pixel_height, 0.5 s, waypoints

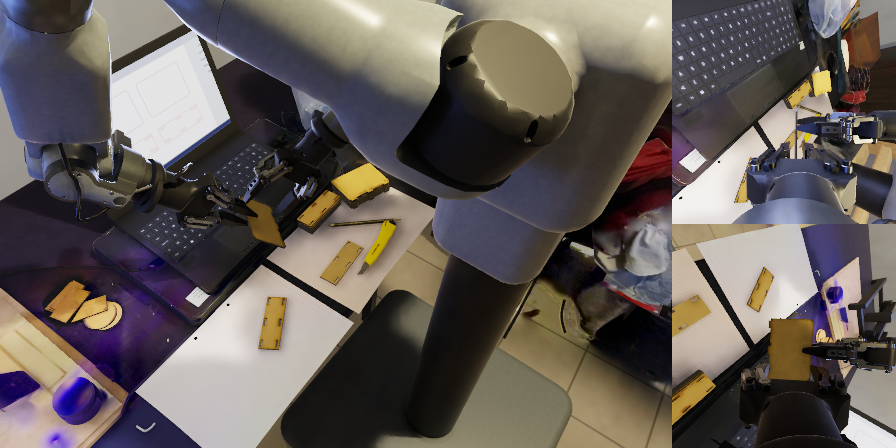R -129 624 581, -66 71 -25, -66 -71 -25, 69. L -144 611 545, 66 70 27, 66 -71 26, 21. Camera 763, 0 75 66, 100 0 0

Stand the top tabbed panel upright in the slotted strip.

R261208138500500500490 L252219148500500500479
